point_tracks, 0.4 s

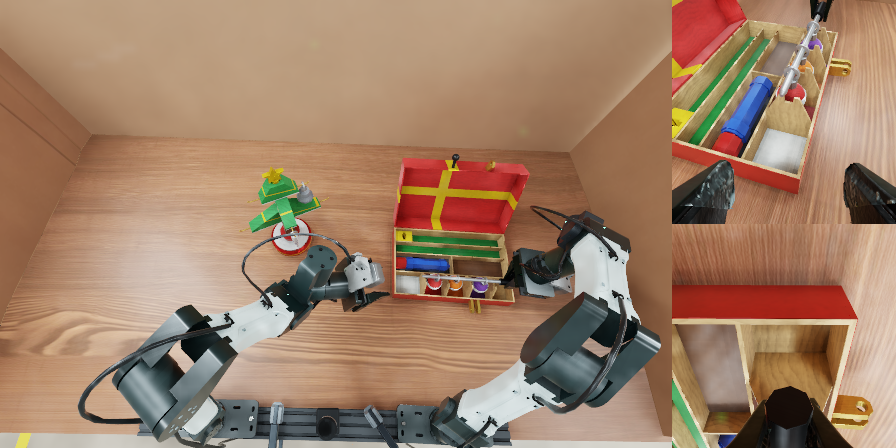R 409 138 799, -22 42 88, -8 89 -44, 17. L 98 129 752, 91 1 41, 20 87 -45, 49. Camera 862, -1 -45 -89
0: (548.7, 266.9, 0.693)
1: (508.3, 275.0, 0.807)
2: (510.5, 290.2, 0.790)
10: (330.8, 285.6, 0.702)
11: (384.3, 296.9, 0.736)
12: (376.5, 267.6, 0.767)

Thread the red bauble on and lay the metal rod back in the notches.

0: (549.5, 267.7, 0.694)
1: (509.0, 276.5, 0.807)
2: (511.1, 290.1, 0.792)
10: (330.6, 285.4, 0.702)
11: (384.2, 297.4, 0.735)
12: (376.6, 267.6, 0.766)
